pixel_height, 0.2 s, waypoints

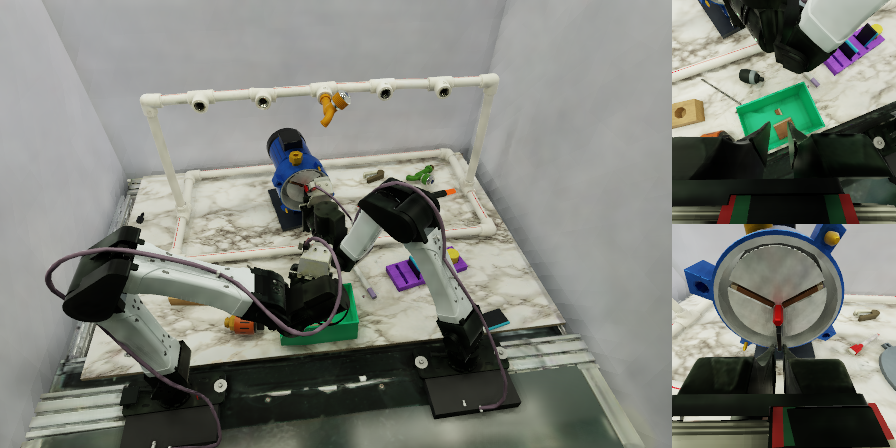R -78 782 871, -33 1 95, 94 5 33, 6. L -42 749 546, 22 50 84, 97 -1 -24, 26. Camera 886, 0 70 72, 100 0 0

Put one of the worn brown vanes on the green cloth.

R307208098499499499494 L317297137500500500501
